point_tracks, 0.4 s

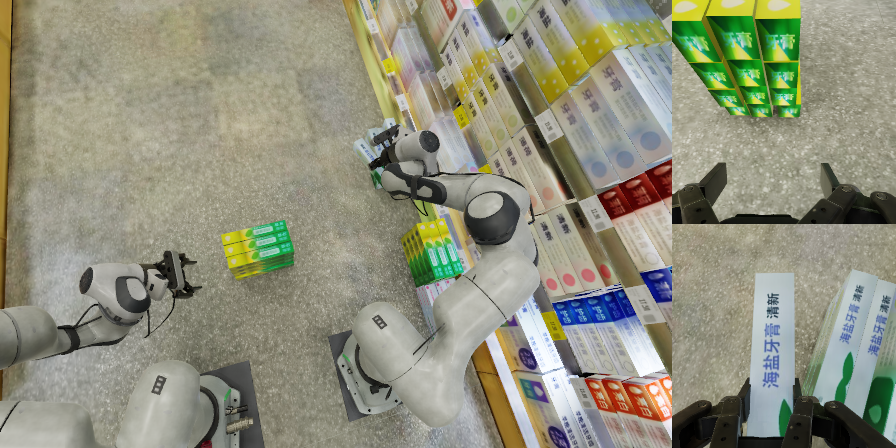R 153 -239 1289, -33 0 94, 81 -51 29, 38. L -484 180 1148, 44 12 89, 31 91 -28, 88. Camera 1317, 13 -33 -94
0: (389.8, 157.3, 1.176)
1: (369.1, 166.6, 1.280)
2: (380.6, 159.8, 1.297)
10: (167.1, 276.2, 1.041)
11: (201.0, 290.2, 1.133)
12: (195.0, 260.9, 1.163)

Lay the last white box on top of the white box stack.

0: (393.0, 143.4, 1.200)
1: (377.6, 149.3, 1.312)
2: (382.0, 148.0, 1.317)
10: (167.1, 276.2, 1.041)
11: (201.0, 290.2, 1.133)
12: (195.0, 261.0, 1.163)
